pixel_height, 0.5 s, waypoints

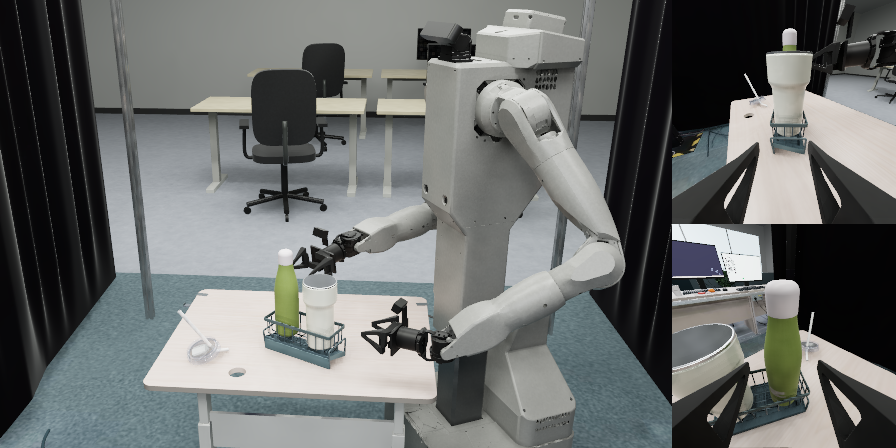R -100 785 1751, -71 13 -70, -70 0 71, 82. L 93 870 1548, -86 5 51, 51 1 86, 58. Camera 1012, 0 34 94, 100 0 0

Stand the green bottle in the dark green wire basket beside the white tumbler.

R310257260500500499501 L370330142500500500501
